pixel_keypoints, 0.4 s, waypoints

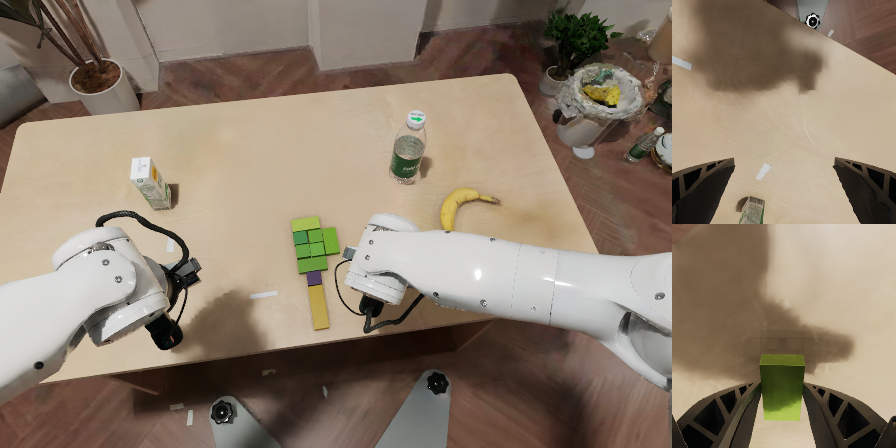R 95 82 788, 13 18 98, -92 -34 19, 26. L -272 107 668, -20 20 96, -82 50 -28, 70. Camera 772, 1 -48 -88

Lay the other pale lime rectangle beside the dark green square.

R468523519482533523464533512 L309596500299625501351580499
